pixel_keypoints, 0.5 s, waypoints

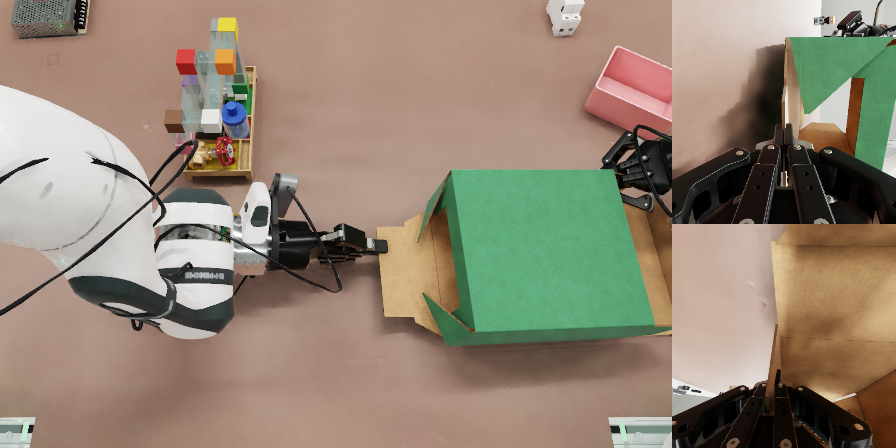R 395 -60 854, -74 24 62, 5 95 -31, 4. L 66 37 836, 96 3 26, 26 -35 -90, 4. Camera 834, 1 -40 -92

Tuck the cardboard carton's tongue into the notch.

R830405492746436499747452500 L484516442554529489546535481
